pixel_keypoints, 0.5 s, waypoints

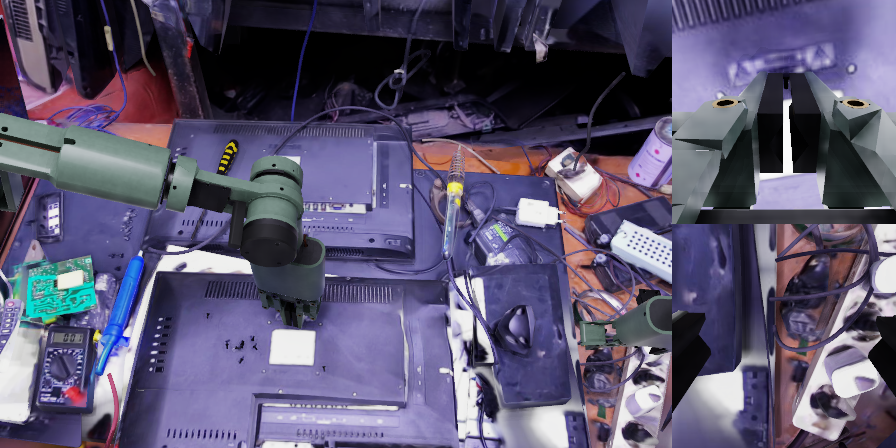R 403 172 904, 1 34 94, 100 7 -3, 75. L -63 137 950, 0 56 83, 97 21 -14, 3. Camera 967, 0 -56 -83

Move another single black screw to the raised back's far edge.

R825655500 L453584510465644510453639509
